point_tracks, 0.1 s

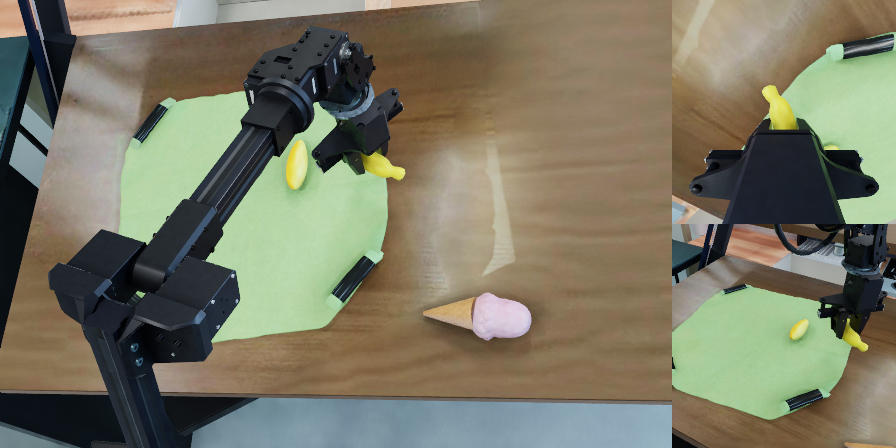R 28 -71 781, 18 42 89, -77 63 -14, 23. Camera 730, -21 -41 -89
0: (343.4, 82.5, 0.674)
1: (380.9, 139.5, 0.784)
2: (348.2, 165.9, 0.778)

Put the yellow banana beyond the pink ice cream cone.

0: (371.3, 100.7, 0.661)
1: (402.6, 155.7, 0.772)
2: (377.2, 182.8, 0.764)
